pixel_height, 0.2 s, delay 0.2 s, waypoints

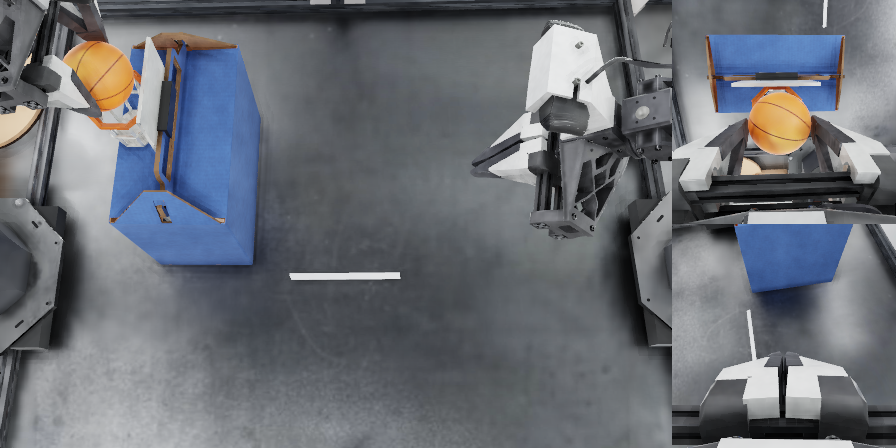R 129 541 229, -67 73 12, 18 0 98, 0. L -232 481 299, 26 97 0, -1 0 -100, 63. Camera 781, -2 95 30, 100 2 0

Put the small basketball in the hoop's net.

R483166241500500499500 L098075296500500500490
